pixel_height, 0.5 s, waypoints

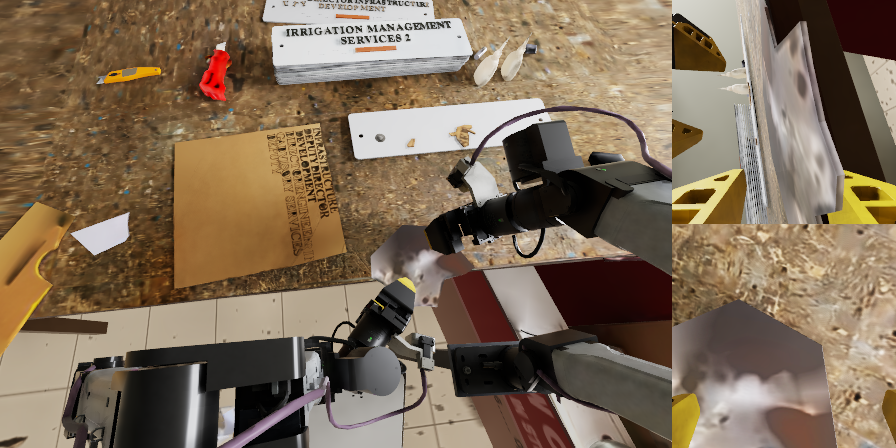R 223 499 193, -33 93 18, 87 23 43, 94. L 133 550 92, 60 24 76, -14 97 -19, 39. Camera 564, 2 93 37, 100 -2 0

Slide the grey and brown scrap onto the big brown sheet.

R466178085502515489496 L401289009500501503487
